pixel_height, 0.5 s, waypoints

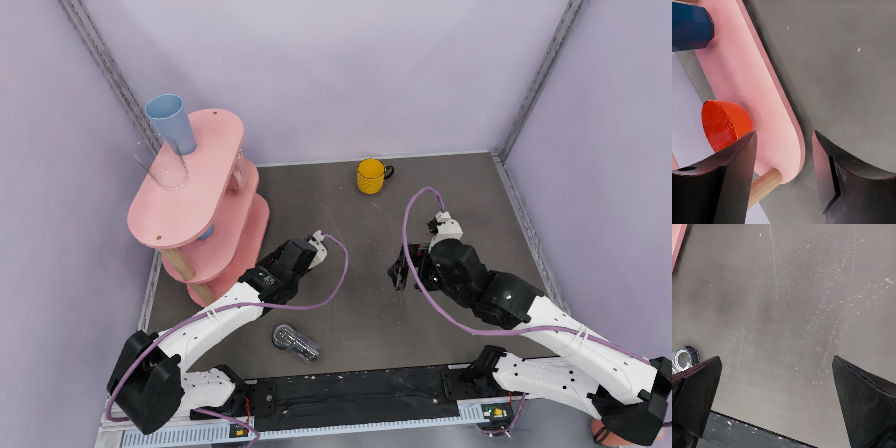R 148 748 364, -38 57 73, 92 34 22, 89. L -178 838 419, -13 68 72, 59 64 -49, 43. Camera 972, -2 84 55, 100 2 0

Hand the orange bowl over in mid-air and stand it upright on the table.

L255265094494493550499
